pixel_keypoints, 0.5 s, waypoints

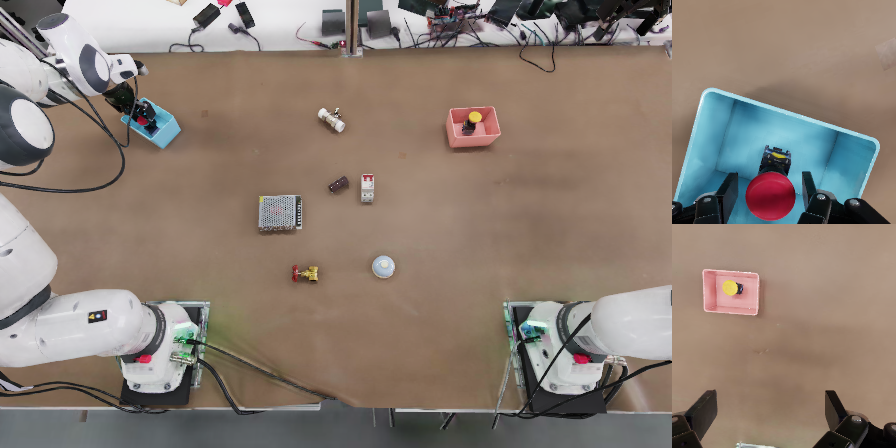R 573 -380 654, 3 42 91, 99 -13 3, 85. L -621 -336 1047, 3 32 95, 96 26 -12, 54. Camera 938, -2 -32 -95

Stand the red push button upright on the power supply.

L285307495321350495298342496
